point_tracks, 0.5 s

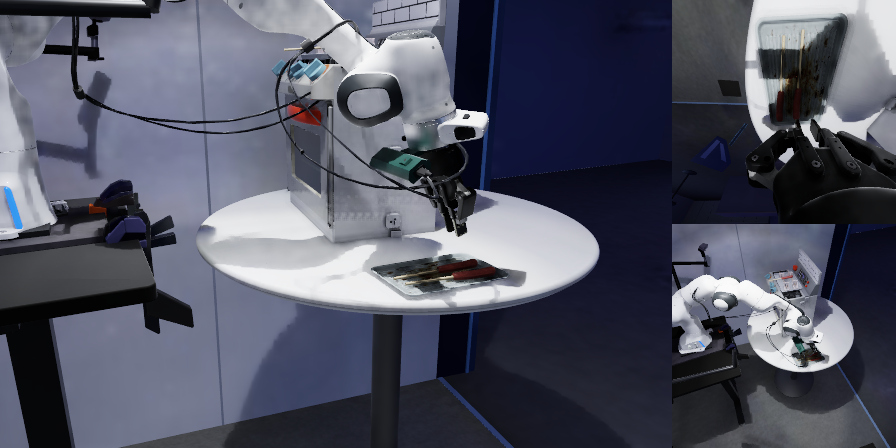R 214 5 940, 29 86 41, -38 -29 88, 25. Camera 367, 0 -96 -29
0: (441.6, 165.5, 0.890)
1: (463.2, 230.4, 0.920)
2: (448.8, 223.0, 0.959)

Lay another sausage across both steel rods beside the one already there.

0: (444.6, 178.5, 0.896)
1: (468.6, 241.9, 0.924)
2: (453.6, 234.5, 0.964)
